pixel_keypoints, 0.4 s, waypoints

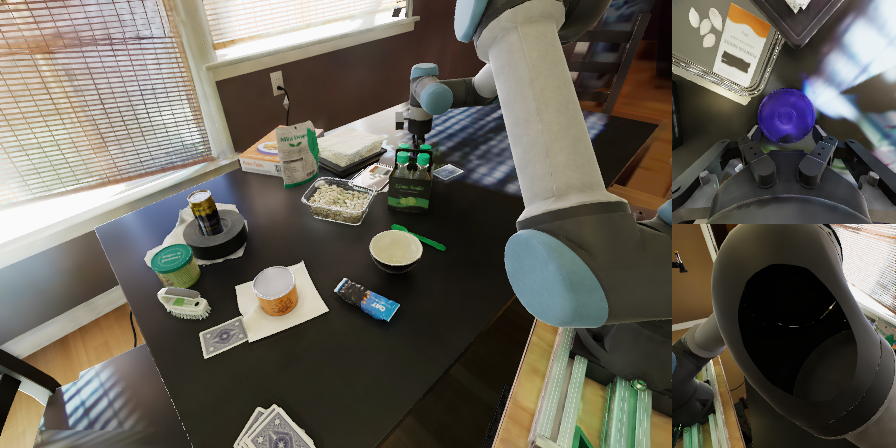R 277 -218 1119, 7 78 62, 13 -62 77, 80. Camera 555, -7 -79 -62

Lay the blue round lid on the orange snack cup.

R584341479582399494580387467
